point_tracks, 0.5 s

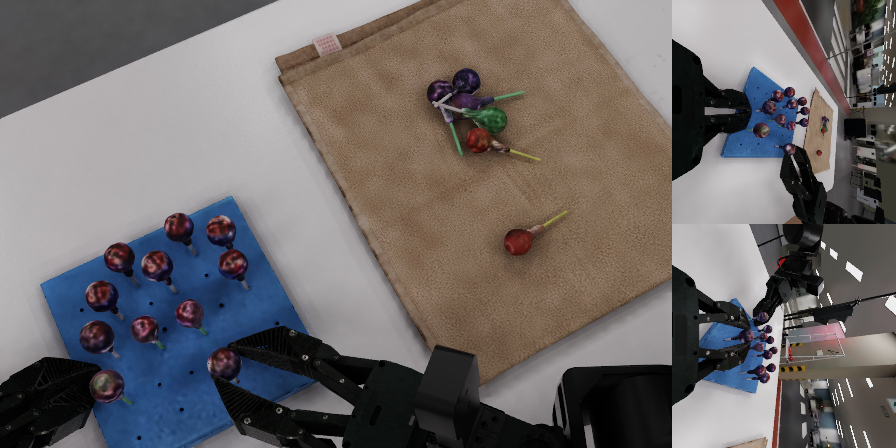R -87 118 689, -91 -27 31, 40 -77 50, 27. L -215 134 727, 52 -29 81, 73 63 -25, 0. Camera 745, 0 -41 -91
0: (364.7, 416.6, 0.651)
1: (217.2, 391.7, 0.677)
2: (243.4, 343.2, 0.701)
10: (-31.7, 446.6, 0.631)
11: (96.4, 385.3, 0.725)
12: (81.2, 369.8, 0.730)

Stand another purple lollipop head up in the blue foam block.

0: (364.7, 417.0, 0.653)
1: (213.1, 400.2, 0.675)
2: (247.6, 336.3, 0.706)
10: (-27.5, 459.6, 0.640)
11: (97.7, 400.6, 0.736)
12: (82.7, 385.5, 0.741)
